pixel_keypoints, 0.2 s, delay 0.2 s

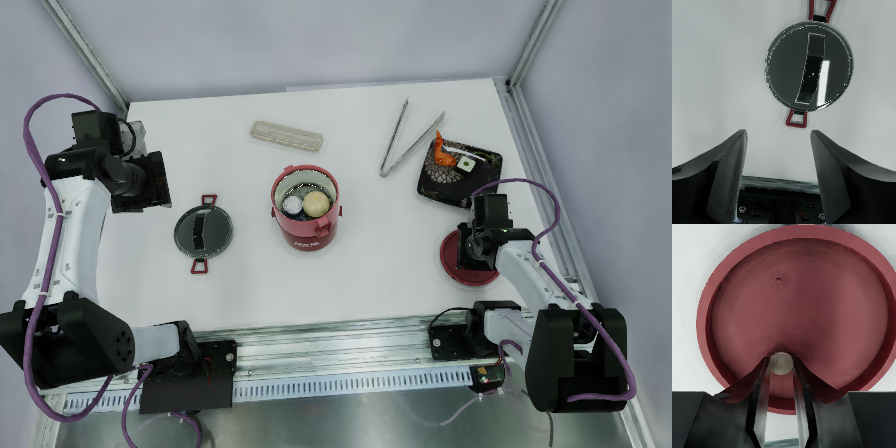R 303 89 926, 5 8 100, 100 7 -6, 20. L -369 -44 805, -7 -1 100, 98 -19 7, 54. Camera 888, -2 -46 -89

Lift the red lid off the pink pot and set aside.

R644559506617558505641560504 L293463500340462501300472500
